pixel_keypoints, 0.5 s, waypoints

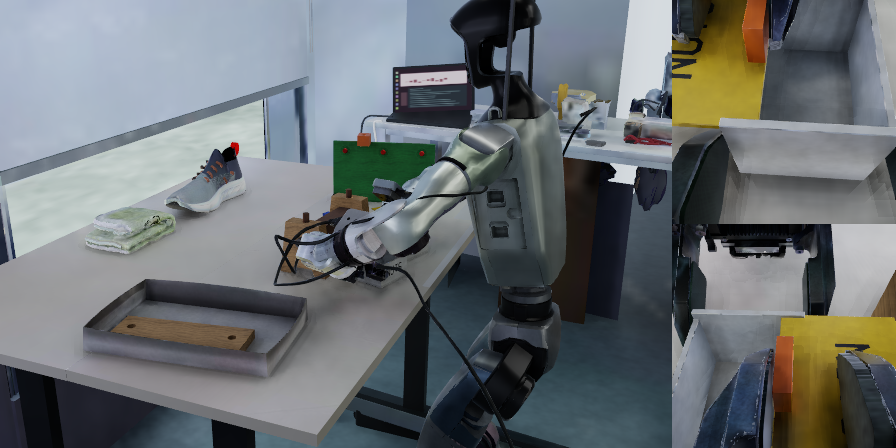R 62 41 1386, -55 60 -57, -80 -20 57, 24. L 60 85 1353, 53 25 81, 80 19 -57, 56. Camera 549, 0 -94 -33

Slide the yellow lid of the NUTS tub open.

R563473501540533501521526501 L498550500541574509525568491
